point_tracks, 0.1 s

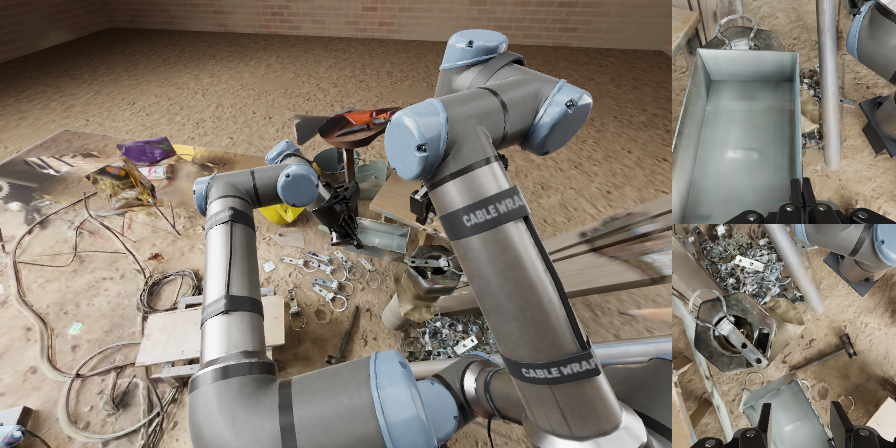R 194 -21 599, 3 68 73, -71 53 -46, 44. L 60 55 755, 58 67 46, -29 70 -65, 4. Camera 1090, -3 -68 -73
0: (441.0, 167.1, 0.511)
1: (435.7, 206.5, 0.614)
2: (418.8, 221.9, 0.584)
10: (332.1, 213.6, 0.700)
11: (357.5, 247.8, 0.747)
12: (359.6, 241.1, 0.763)

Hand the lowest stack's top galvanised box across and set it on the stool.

0: (452.6, 164.4, 0.482)
1: (446.2, 206.9, 0.584)
2: (426.5, 221.9, 0.557)
10: (332.1, 213.6, 0.699)
11: (357.6, 247.3, 0.748)
12: (359.4, 241.6, 0.762)
